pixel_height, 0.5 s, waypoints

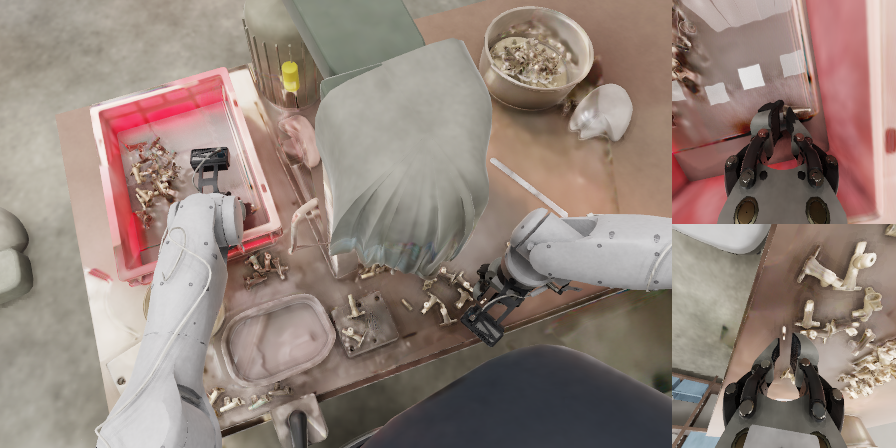R 294 901 227, -10 99 -6, -73 -3 68, 15. L -209 881 405, -6 86 51, 99 0 11, 3. Camera 937, 0 92 38, 100 0 0

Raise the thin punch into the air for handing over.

R484298028505501490485 L233207056500500500497
